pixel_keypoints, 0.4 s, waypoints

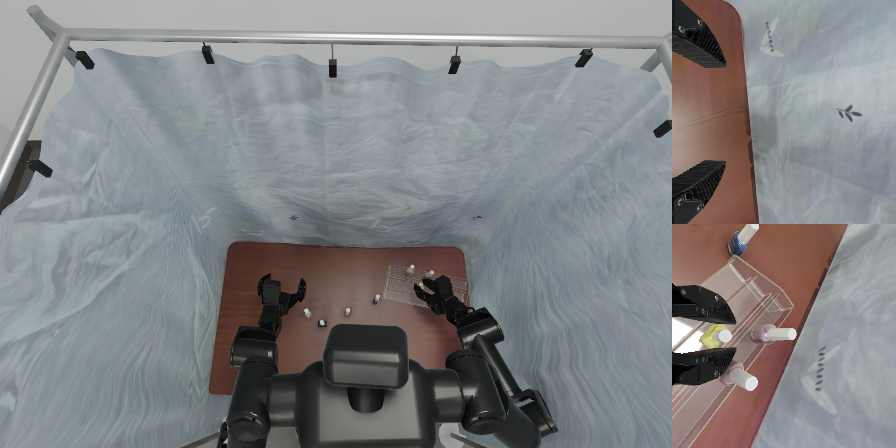R 327 236 1413, -35 -28 89, 87 -46 19, 29. L -173 185 1293, 14 -53 84, 99 13 -8, 105. Camera 1486, 0 -40 -92

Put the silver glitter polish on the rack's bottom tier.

R604612488578596488591583490 L426614500454583500420575500
